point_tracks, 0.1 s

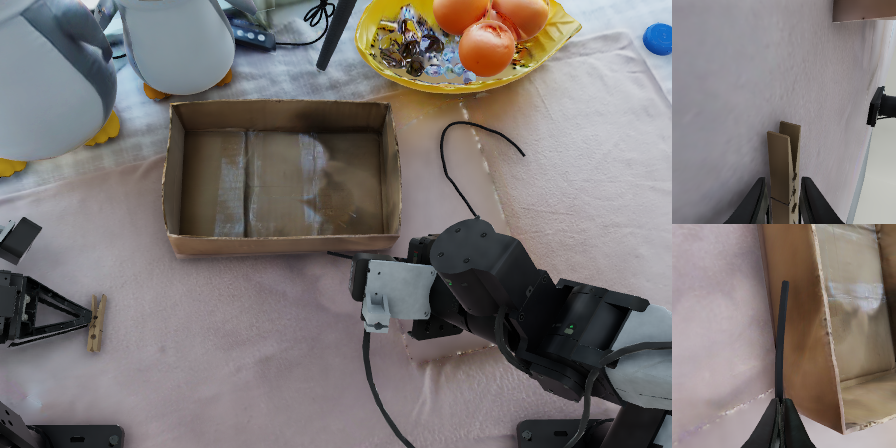R 62 45 679, -54 -21 81, 10 -98 -19, 3. L -289 104 686, 84 15 52, 54 -32 -78, 17. Camera 709, 5 -36 -93
0: (470.4, 299.0, 0.581)
1: (390.7, 275.1, 0.681)
2: (393.1, 255.2, 0.677)
10: (-49.6, 308.4, 0.623)
11: (79.8, 314.0, 0.671)
12: (72.6, 320.7, 0.700)

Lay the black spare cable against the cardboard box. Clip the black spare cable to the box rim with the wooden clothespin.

0: (470.5, 299.1, 0.581)
1: (391.0, 274.1, 0.681)
2: (393.2, 256.5, 0.677)
10: (-58.0, 309.7, 0.621)
11: (72.0, 318.4, 0.669)
12: (64.7, 324.8, 0.698)
